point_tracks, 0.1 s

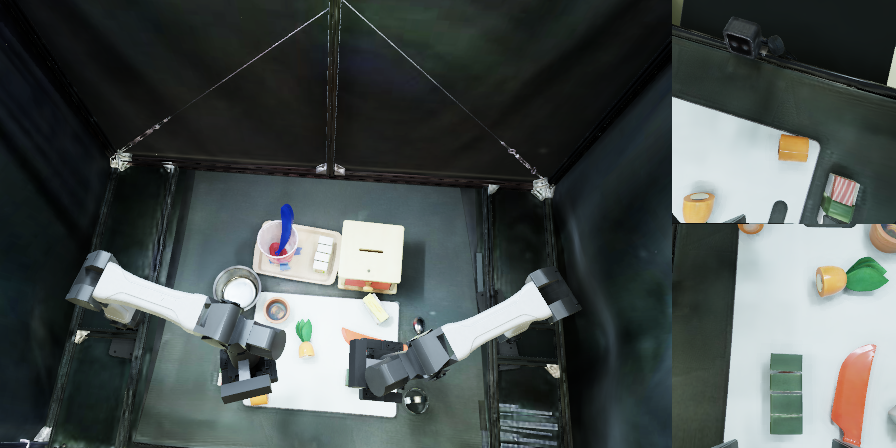R 103 337 1168, -48 33 81, 4 -92 39, 74. L -180 309 1145, 11 75 65, -97 21 -8, 61. Camera 1324, 2 -38 -93
0: (414.9, 369.6, 1.071)
1: (382.4, 397.3, 1.150)
2: (382.5, 353.9, 1.187)
10: (241.1, 331.5, 1.068)
11: (235.1, 370.0, 1.142)
12: (271.8, 361.4, 1.149)

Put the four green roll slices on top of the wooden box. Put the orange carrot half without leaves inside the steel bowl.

0: (415.1, 370.5, 1.080)
1: (384.1, 396.8, 1.163)
2: (384.5, 353.7, 1.198)
10: (244.9, 338.4, 1.085)
11: (235.2, 373.3, 1.162)
12: (271.4, 368.0, 1.168)
